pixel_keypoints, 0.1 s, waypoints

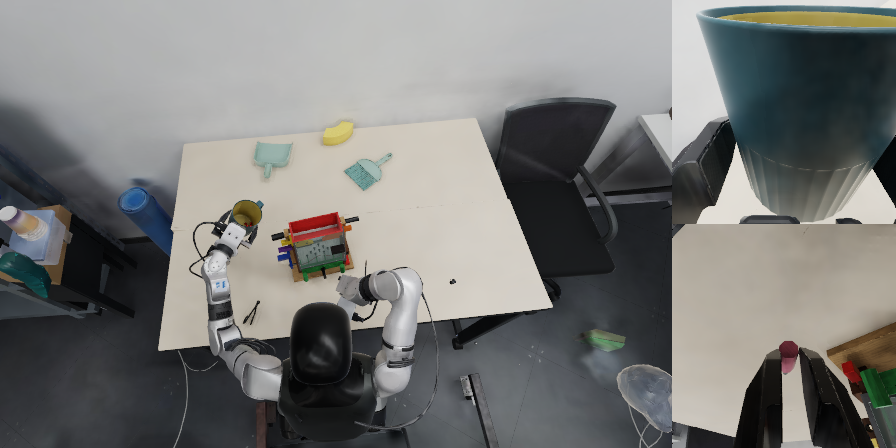R 68 202 1061, 20 25 95, -89 -36 28, 11. L -267 -13 1040, 29 -74 60, 83 51 22, 79. Camera 1110, -2 -48 -88

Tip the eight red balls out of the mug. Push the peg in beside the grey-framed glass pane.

R519583494525590498518588493 L391526445422487447405467449
